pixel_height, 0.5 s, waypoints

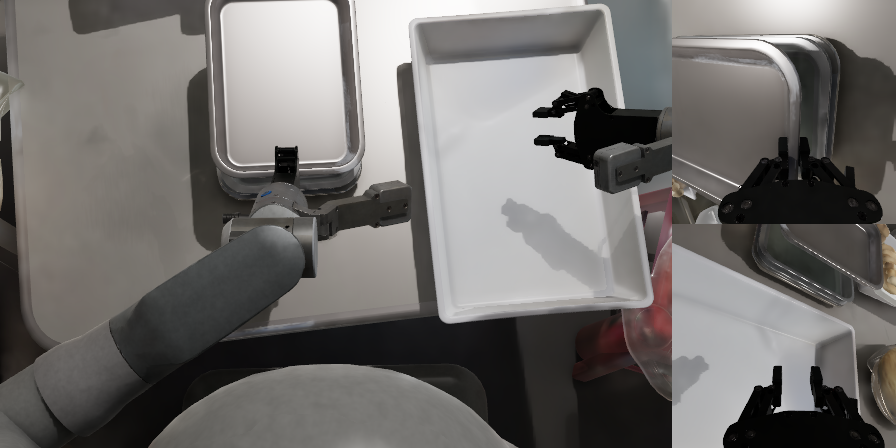R 248 1060 336, -80 55 22, -14 -55 82, 26. L -53 1097 293, 3 85 52, 2 52 -85, 9. Camera 1200, 0 98 20, 100 0 0

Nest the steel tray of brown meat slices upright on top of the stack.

R548127140500500500501 L288180078494500497491
